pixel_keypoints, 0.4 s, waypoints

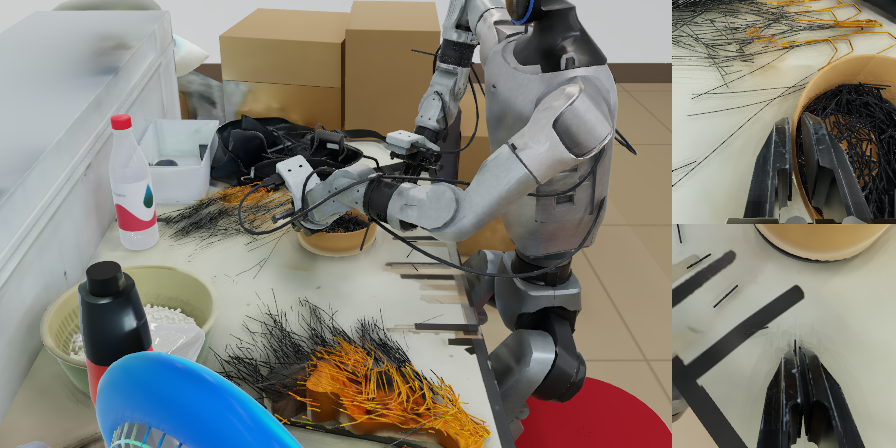R 117 -49 1291, -39 92 -2, -76 -32 56, 1. L -63 -1 1175, -31 19 93, 86 -37 36, 6. Camera 612, 0 -87 -49

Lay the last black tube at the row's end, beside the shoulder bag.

R595376506573469509567465506 L483476500468496499456502501
